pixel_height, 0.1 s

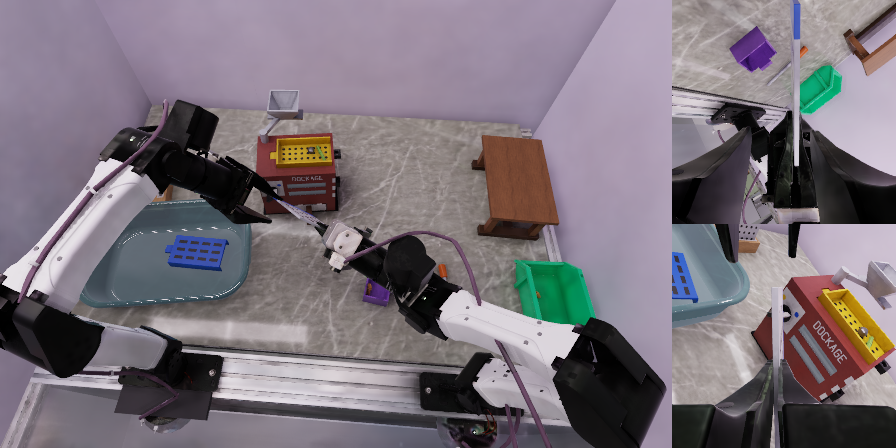R -25 625 349, -83 0 56, 49 -49 72, 4. L -121 597 378, 54 82 21, 49 -51 71, 40. Camera 849, 1 87 50, 100 -1 0

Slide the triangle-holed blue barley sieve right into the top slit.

R321228224500500500496 L273200263498502497501
